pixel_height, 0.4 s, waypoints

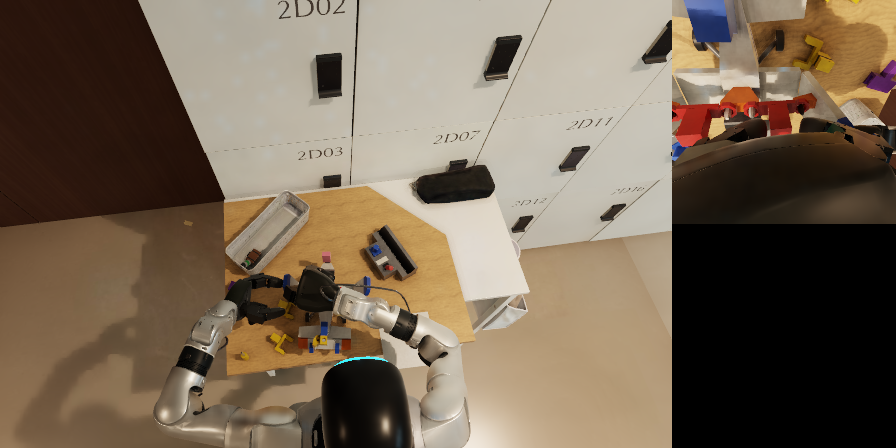R -66 966 340, -15 92 35, -99 -15 -4, 27, tips -29 66 130, -28 99 126, -56 43 54. L -126 938 317, 99 15 5, -12 49 86, 74, tips 11 41 131, 9 125 134, 43 42 58. Camera 1115, 0 88 47, 100 0 0

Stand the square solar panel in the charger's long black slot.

R317282189483515507506t500500500i500500500 L267292202500501500505t500501500
